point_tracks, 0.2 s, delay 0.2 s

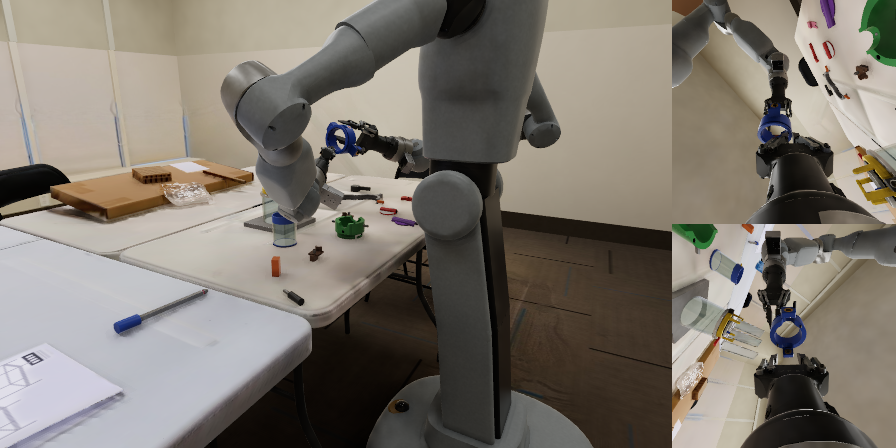R 4 -270 1234, -87 -20 -46, 46 -69 -56, 46. L -12 -206 1200, 24 -50 83, -45 70 55, 10. Camera 371, 0 -96 -29
0: (372.4, 141.6, 1.289)
1: (332.4, 138.7, 1.252)
2: (342.9, 119.9, 1.216)
10: (319.9, 166.6, 1.100)
11: (329.4, 154.2, 1.209)
12: (334.3, 145.5, 1.192)

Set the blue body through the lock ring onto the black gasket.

0: (369.4, 140.0, 1.283)
1: (329.1, 137.1, 1.246)
2: (339.7, 118.1, 1.209)
10: (319.8, 166.6, 1.100)
11: (330.2, 152.7, 1.206)
12: (333.4, 147.0, 1.195)
